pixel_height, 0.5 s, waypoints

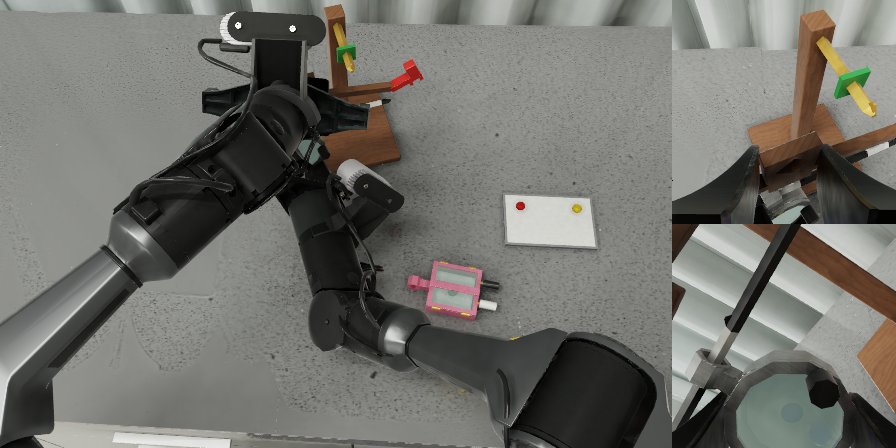R -68 609 411, -27 6 96, 51 86 9, 58. L -60 504 418, 11 62 78, 99 1 -14, 29. Camera 715, -4 88 47, 100 4 0

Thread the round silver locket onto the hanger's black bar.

R254167108498498500459 L300094210500501500471
